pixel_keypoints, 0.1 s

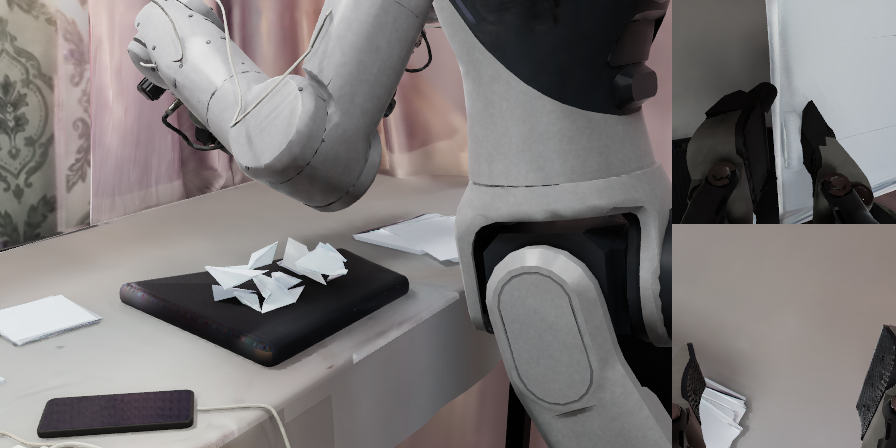R 57 -207 1635, -40 87 29, 36 -14 92, 88. L -141 -125 1246, 19 37 91, 63 -75 18, 12. Camera 451, 0 -96 -30

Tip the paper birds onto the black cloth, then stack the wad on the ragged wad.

R557249500521338498540336502 L400307516431365512423381513
